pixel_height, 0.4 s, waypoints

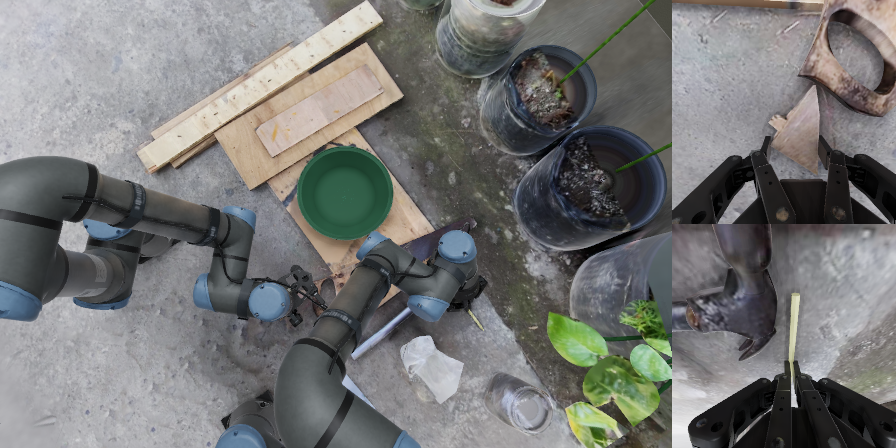R 342 1184 -13, 29 87 -41, 82 0 58, 5. L -138 1188 -3, -1 100 1, 64 1 -77, 59. Camera 1202, 0 99 17, 100 0 0

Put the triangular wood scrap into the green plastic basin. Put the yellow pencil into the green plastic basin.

R467306021500500500495 L283302016500500500460
